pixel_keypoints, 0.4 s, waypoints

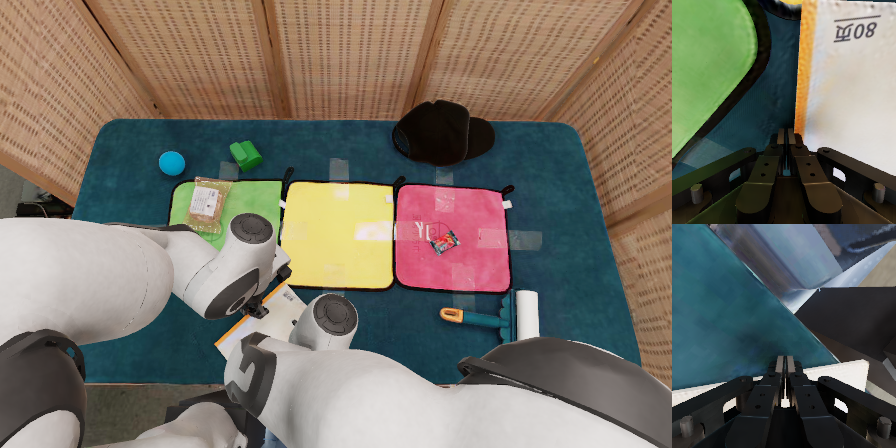R -88 307 803, -27 53 81, -67 50 -55, 1. L -210 196 846, -23 58 78, 70 65 -28, 1. Camera 882, 0 -35 -94

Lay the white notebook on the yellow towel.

R470682506461700502456706507 L413593498414630500410623498
